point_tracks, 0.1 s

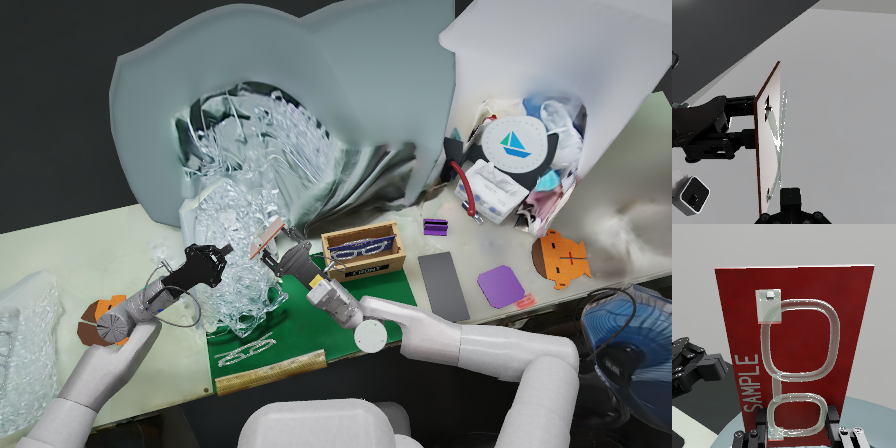R -119 29 902, -72 -69 4, 70 -72 4, 46. L -202 48 871, 83 -54 -16, -56 -82 -12, 0. Camera 1133, -1 -44 -90
0: (318.5, 283.1, 0.897)
1: (261.3, 251.5, 0.901)
2: (285.5, 226.7, 0.903)
10: (176.1, 283.8, 0.890)
11: (223.3, 245.5, 0.870)
12: (229.6, 254.4, 0.872)

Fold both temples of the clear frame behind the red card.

0: (317.8, 285.7, 0.901)
1: (272.1, 242.6, 0.908)
2: (280.1, 235.7, 0.912)
10: (176.1, 283.8, 0.890)
11: (223.3, 245.5, 0.870)
12: (229.6, 254.3, 0.872)
